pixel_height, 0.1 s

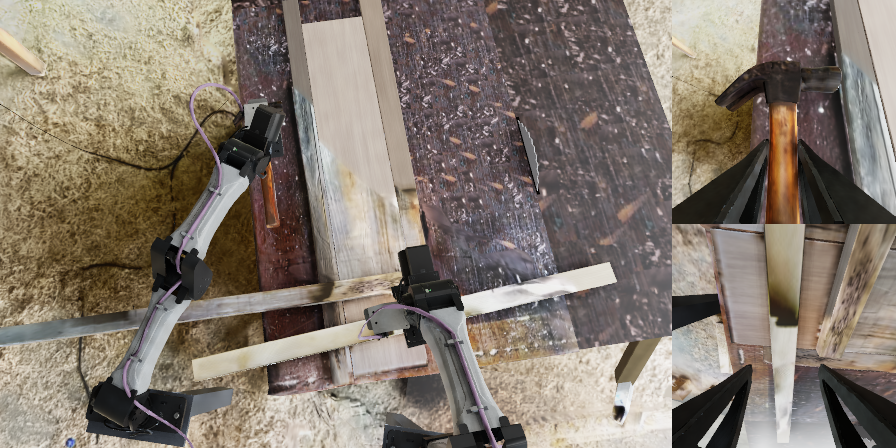R 144 1023 104, 0 100 0, -24 0 97, 67. L -190 1086 537, -10 78 62, 99 3 13, 27. Camera 1137, -1 96 28, 100 1 0

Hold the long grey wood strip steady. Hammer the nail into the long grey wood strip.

R412316114500500500501 L261131063508498499473
